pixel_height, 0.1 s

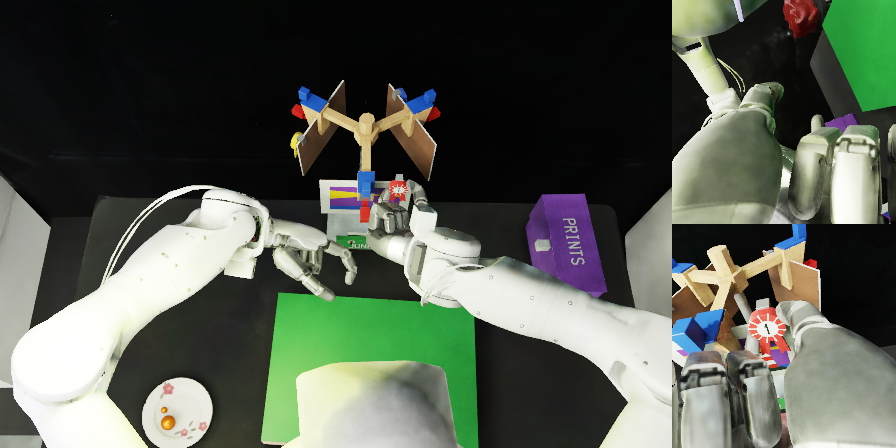R 106 940 539, -4 -3 100, 81 -58 1, 32, tips -48 -77 198, -44 -116 198, -22 -77 99, -1 -79 92, 17 -86 81. L -5 969 362, 52 44 -73, 52 52 68, 47, tips -50 70 198, -48 127 199, -20 76 100, 0 77 94, 19 84 83. Camera 1232, 0 90 45, 100 1 0

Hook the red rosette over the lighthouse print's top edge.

R398188293499500500487t500500500 L336288263500500500502t500501500i500499500m500500500r500500500l500500500
